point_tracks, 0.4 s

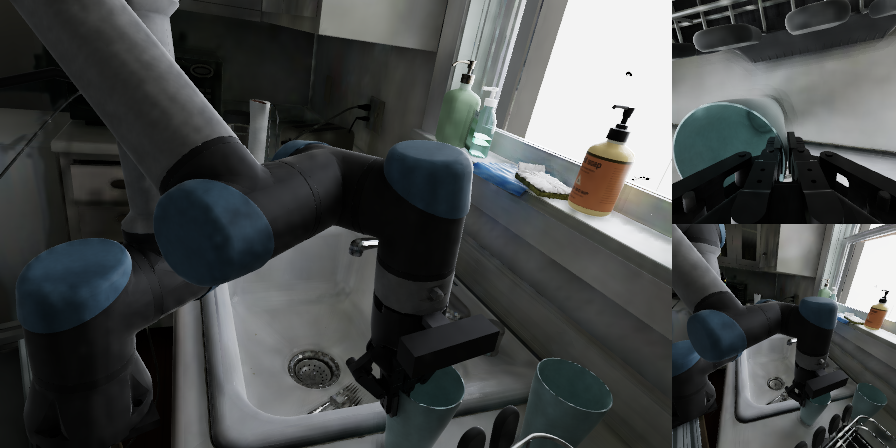R 69 206 499, -4 88 46, -92 15 -37, 4. Camera 490, 14 -90 -42
0: (406.9, 319.3, 0.444)
1: (403.7, 395.6, 0.504)
2: (385.8, 401.9, 0.495)

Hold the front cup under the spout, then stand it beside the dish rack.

0: (410.9, 305.9, 0.438)
1: (405.6, 385.1, 0.498)
2: (390.6, 390.2, 0.490)
